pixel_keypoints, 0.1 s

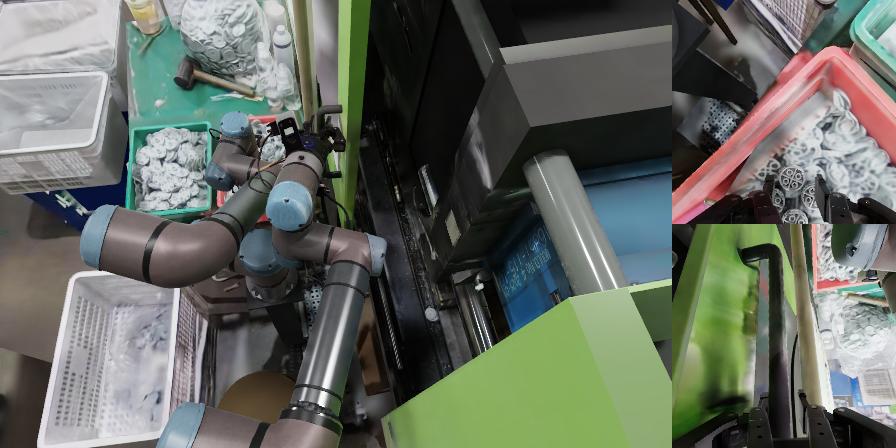R -34 -224 1022, 16 -66 73, -99 -15 8, 29. L -246 -120 1441, 2 41 91, -74 -60 29, 42. Camera 1318, 0 -43 -90

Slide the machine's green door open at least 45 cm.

R475390503494348504476344503 L414412500416435499427450501
